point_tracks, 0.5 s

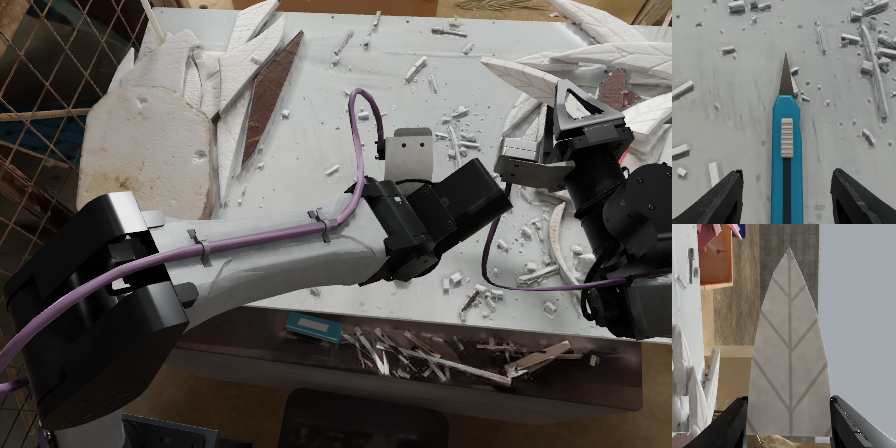R 260 -140 633, -18 -90 40, -10 -39 -92, 39. L 84 -33 698, 7 -30 95, 100 -2 -8, 44. Camera 714, -9 -37 -92
0: (599.7, 193.4, 0.585)
1: (553.7, 117.0, 0.660)
2: (568.1, 86.6, 0.606)
10: (407.6, 227.2, 0.584)
11: (427.7, 197.4, 0.696)
12: (377.0, 198.8, 0.701)

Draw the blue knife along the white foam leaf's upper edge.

0: (599.7, 193.4, 0.585)
1: (554.5, 115.5, 0.657)
2: (567.3, 88.5, 0.609)
10: (405.8, 232.9, 0.614)
11: (425.8, 203.7, 0.726)
12: (375.9, 204.9, 0.731)
